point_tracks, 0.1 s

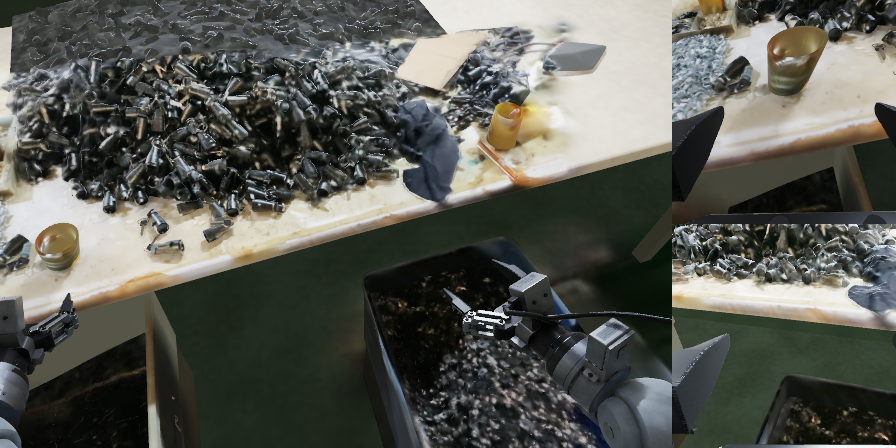R 206 80 757, -51 -49 70, 85 -41 33, 98. L -458 114 742, -27 -45 85, 96 -8 26, 95. Camera 768, 0 -61 -79
0: (529.6, 324.7, 0.673)
1: (438.8, 292.8, 0.738)
2: (496.8, 258.9, 0.777)
10: (11.1, 352.0, 0.640)
11: (76.3, 294.4, 0.757)
12: (-8.2, 303.7, 0.727)

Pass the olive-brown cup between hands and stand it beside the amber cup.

10: (16.0, 330.5, 0.654)
11: (76.5, 278.8, 0.773)
12: (-6.1, 287.7, 0.740)
